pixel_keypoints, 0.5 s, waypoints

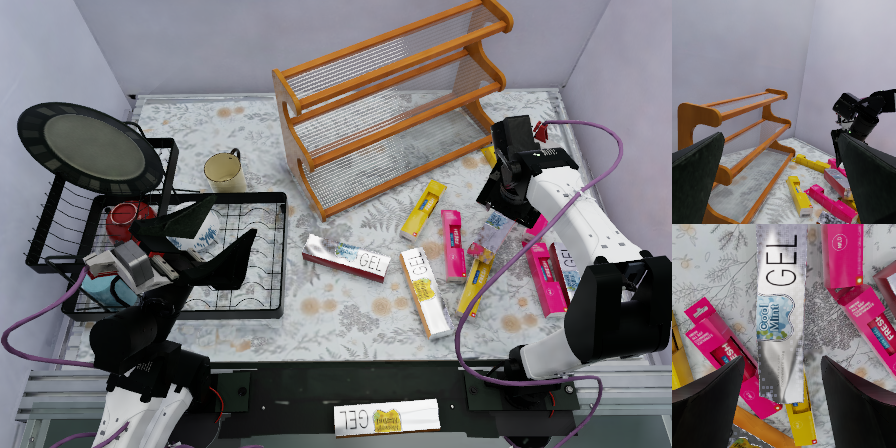R 335 -23 951, 31 10 94, 81 49 -32, 62. L -155 -9 679, 49 -85 -18, 72 52 -47, 91. Camera 941, -2 -50 -86

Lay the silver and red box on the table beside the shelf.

R665479525647476520682504523
